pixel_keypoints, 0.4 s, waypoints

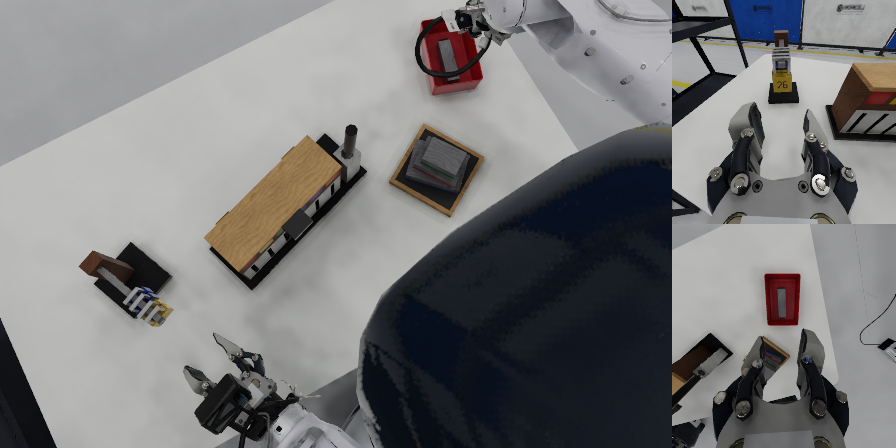R 205 -290 887, -6 -16 99, 99 -16 4, 42. L -190 188 885, -76 -61 24, 65 -75 15, 52. Camera 1023, 0 -19 -98

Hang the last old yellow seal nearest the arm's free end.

done
